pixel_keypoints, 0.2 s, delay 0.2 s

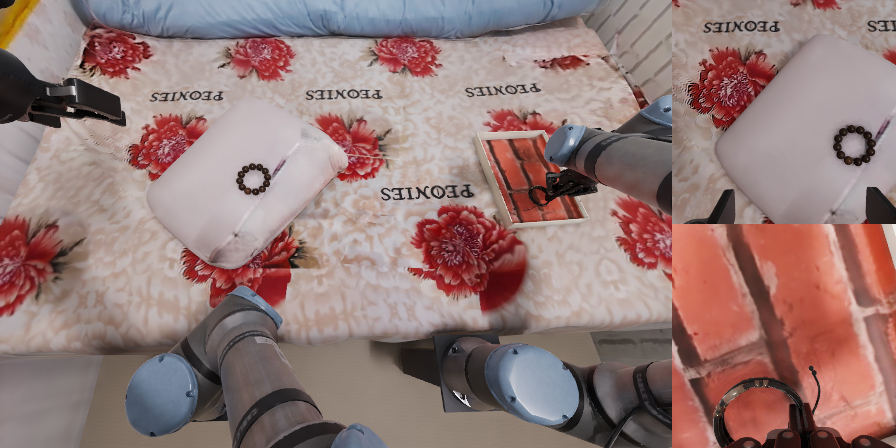R 613 -79 787, -2 41 91, 96 25 -9, 4. L -352 -150 397, -5 -8 100, 100 -3 5, 88. Camera 739, 2 -41 -91

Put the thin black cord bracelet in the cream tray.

R740433543699463538715469536
